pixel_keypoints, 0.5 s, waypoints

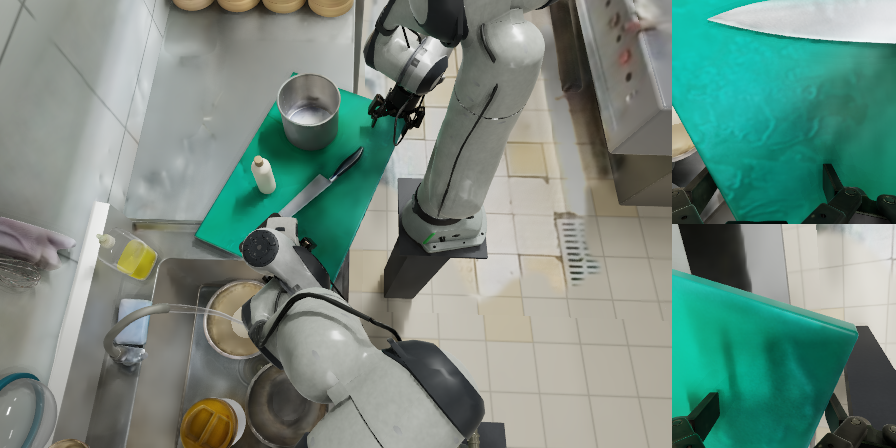R 150 -274 1224, -26 48 84, 96 22 17, 88. L -105 106 1088, 9 17 98, 72 -70 5, 88. Camera 1079, 0 -35 -94

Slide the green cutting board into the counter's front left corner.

R567315500534353500568367500 L450556495476540495445584495
